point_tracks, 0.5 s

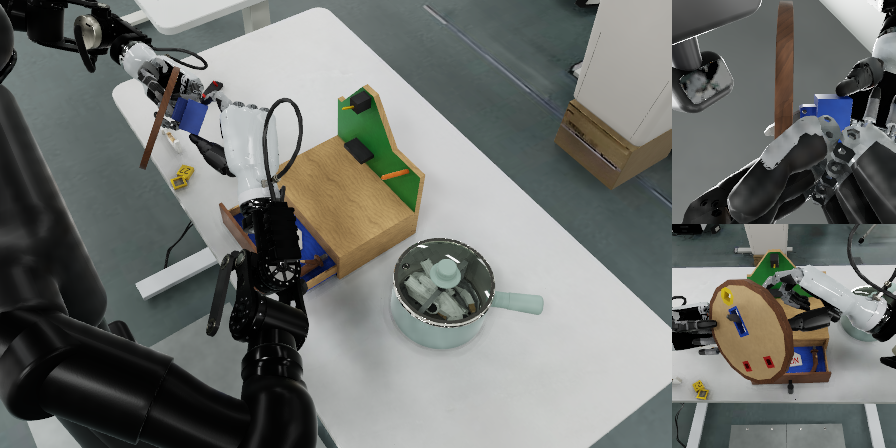R -196 -149 902, -90 -37 22, 34 -93 -13, 42, tips -68 127 182, -66 183 195, -65 125 143, -84 131 130, -103 137 119. L -248 -190 931, 20 27 -94, 90 33 29, 8, tips 38 119 194, 42 163 208, 45 124 154, 66 127 145, 87 134 139. Camera 998, 0 -59 -81
0: (273.3, 148.1, 0.875)
1: (192.5, 140.3, 0.906)
2: (206.2, 98.8, 0.897)
3: (-0.068, 0.127, 0.182)
4: (-0.066, 0.183, 0.195)
5: (-0.065, 0.125, 0.143)
6: (-0.084, 0.131, 0.130)
7: (-0.103, 0.137, 0.119)
10: (171.9, 89.8, 1.044)
11: (177.7, 98.9, 0.935)
12: (159.2, 91.5, 0.927)
13: (0.038, 0.119, 0.194)
14: (0.042, 0.163, 0.208)
15: (0.045, 0.124, 0.154)
16: (0.066, 0.127, 0.145)
17: (0.087, 0.134, 0.139)

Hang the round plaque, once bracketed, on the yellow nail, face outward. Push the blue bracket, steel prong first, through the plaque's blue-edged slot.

0: (269.1, 147.0, 0.874)
1: (192.9, 125.2, 0.901)
2: (197.3, 111.9, 0.899)
4: (-0.066, 0.182, 0.195)
10: (171.8, 89.7, 1.044)
11: (175.1, 98.0, 0.934)
12: (161.9, 92.7, 0.928)
